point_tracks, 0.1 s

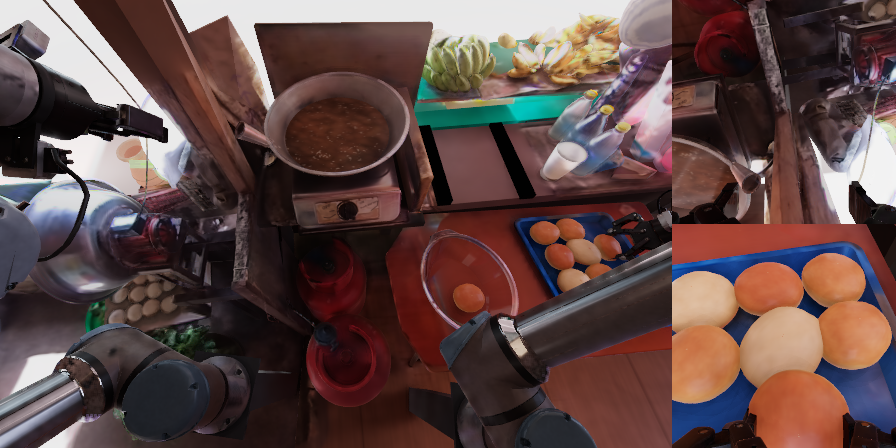R 787 69 836, -46 39 79, 2 -89 46, 60. L -317 -144 463, 9 -4 100, -99 -7 8, 88. Camera 843, -5 -46 -89
0: (663.1, 232.3, 0.741)
1: (612.5, 260.7, 0.818)
2: (601.3, 235.1, 0.854)
10: (61.7, 107.7, 0.344)
11: (107.9, 133.2, 0.468)
12: (170.5, 136.5, 0.459)

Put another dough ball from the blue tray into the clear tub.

0: (661.8, 232.7, 0.743)
1: (611.4, 260.9, 0.820)
2: (600.4, 235.6, 0.856)
